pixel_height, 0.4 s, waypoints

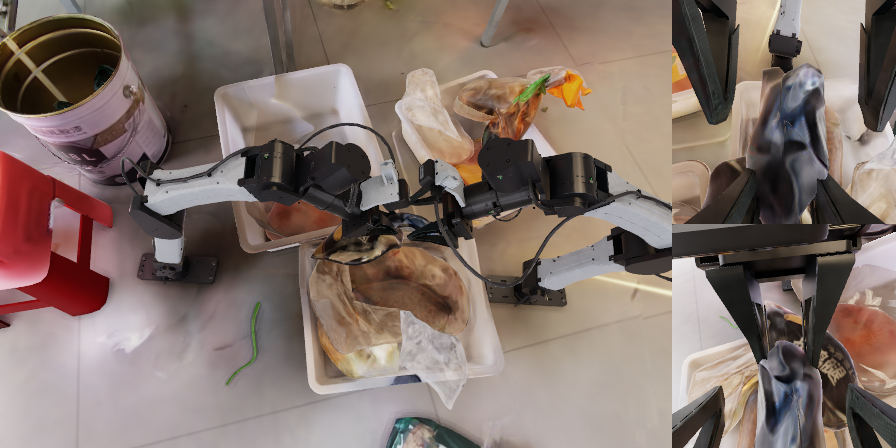R 145 641 288, -82 58 -3, 9 18 98, 73. L 105 667 291, 79 61 -9, -2 -12 -99, 32. Camera 1020, 1 92 40, 100 -1 0

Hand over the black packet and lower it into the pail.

R416220369500500496501 L392219365501499495468
